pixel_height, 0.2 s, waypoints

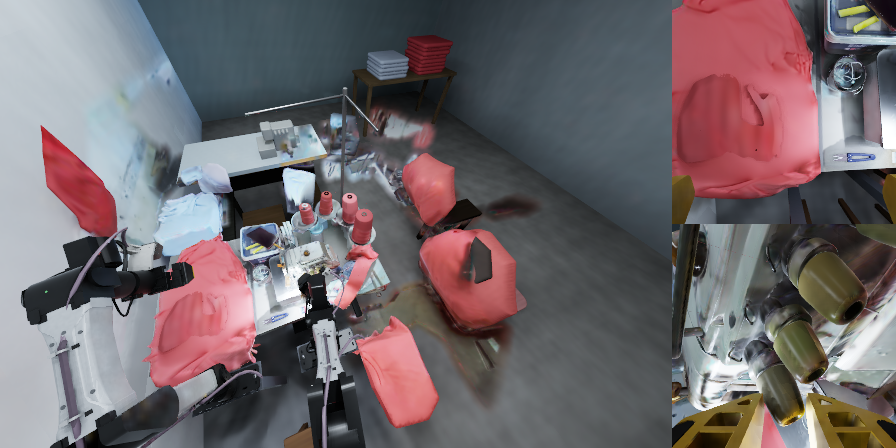R -120 789 315, -40 54 74, 55 78 -28, 20. L -475 545 216, -11 89 44, 95 -3 31, 94. Camera 976, 0 80 60, 100 0 0

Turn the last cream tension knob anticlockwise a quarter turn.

R307279187504495491517 L168280431
